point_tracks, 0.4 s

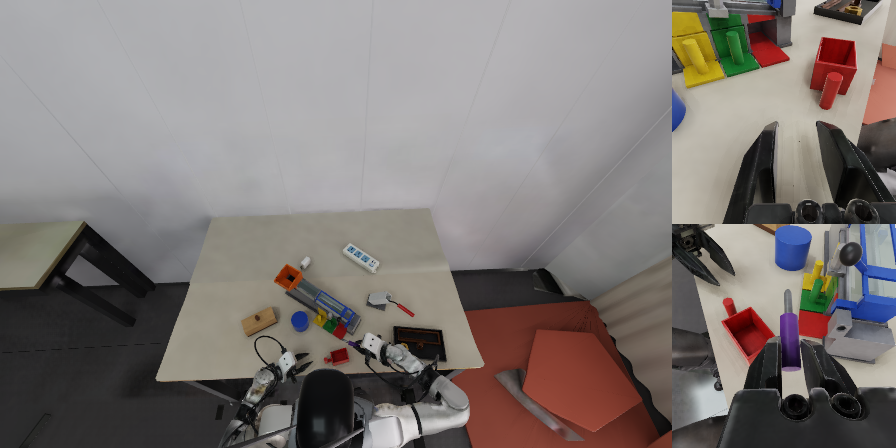R 74 429 947, -76 7 64, 38 -75 54, 13. L -101 492 977, 82 -13 56, 50 64 -58, 27. Camera 1093, -3 -65 -76
0: (387.2, 353.8, 0.870)
1: (355.4, 350.5, 0.938)
2: (358.6, 341.1, 0.956)
10: (277.3, 374.0, 0.910)
11: (311.3, 365.4, 0.964)
12: (305.5, 353.3, 0.991)

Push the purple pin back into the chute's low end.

0: (396.3, 351.2, 0.881)
1: (365.8, 344.2, 0.958)
2: (368.1, 339.0, 0.969)
10: (282.0, 370.7, 0.915)
11: (316.6, 368.6, 0.955)
12: (312.7, 355.0, 0.985)
